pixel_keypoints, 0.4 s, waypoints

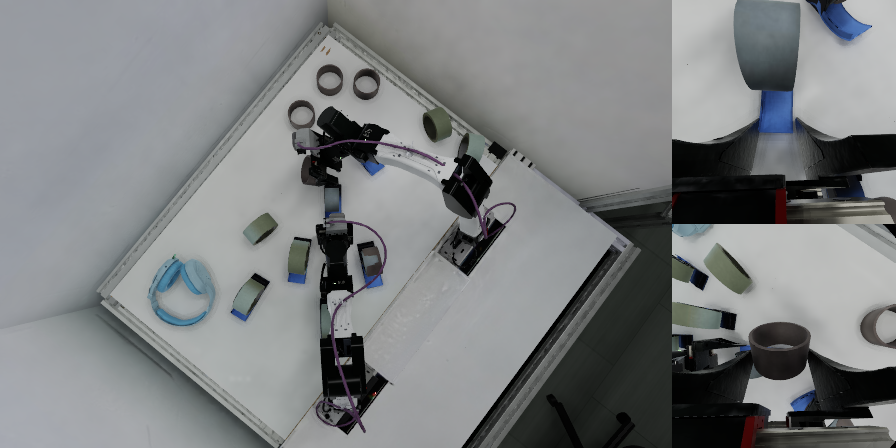R -54 -155 1068, -71 28 65, -7 -94 33, 83. L -6 -2 1162, -6 -83 55, 100 -7 0, 55. Camera 1184, 1 -7 -100

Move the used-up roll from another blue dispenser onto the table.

R491388517458432507455386495 L500550500505498500489500499
